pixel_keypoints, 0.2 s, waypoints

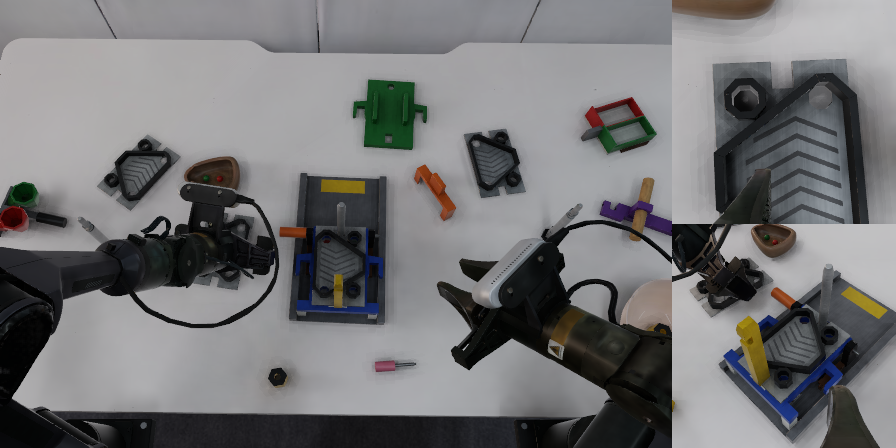R 143 65 629, -59 -30 75, 72 -61 32, 33. L -156 33 850, 19 -5 98, 97 14 -18, 99. Camera 858, 0 -38 -92

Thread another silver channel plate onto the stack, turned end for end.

R713650503608604505635564503 L368516498432537500363522497
